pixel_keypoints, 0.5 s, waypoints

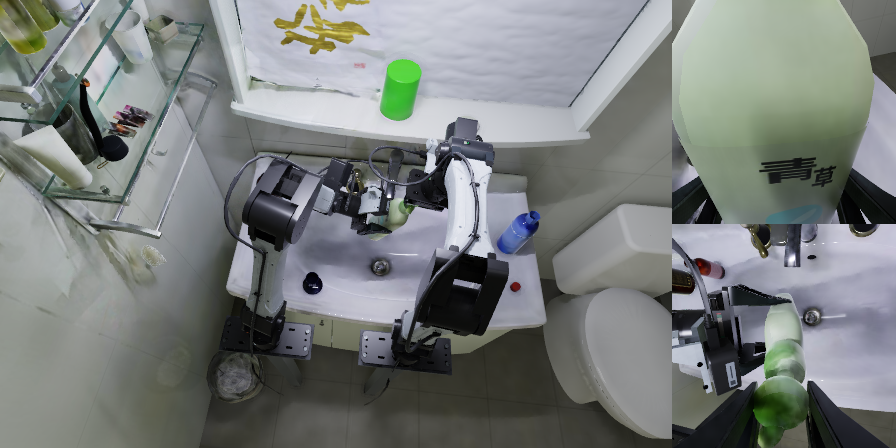R 177 -54 858, -26 22 94, 95 23 21, 33. L 137 -17 991, 91 27 32, -17 94 -31, 71. Camera 1031, 2 -48 -88

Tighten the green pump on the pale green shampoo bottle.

R605440512571456515585477503 L511470501551503509553477496
